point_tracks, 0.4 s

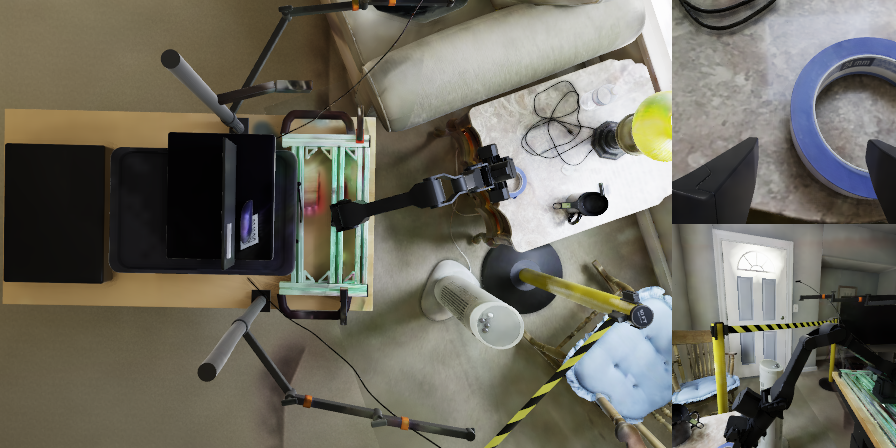R 551 -177 1929, 59 -19 79, 26 96 3, 47. Camera 1998, 2 2 -100
0: (487.4, 175.4, 1.835)
1: (498.5, 161.4, 1.928)
2: (503.6, 180.7, 1.930)

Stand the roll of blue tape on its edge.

0: (491.1, 174.3, 1.859)
1: (501.7, 160.5, 1.953)
2: (506.9, 179.7, 1.955)
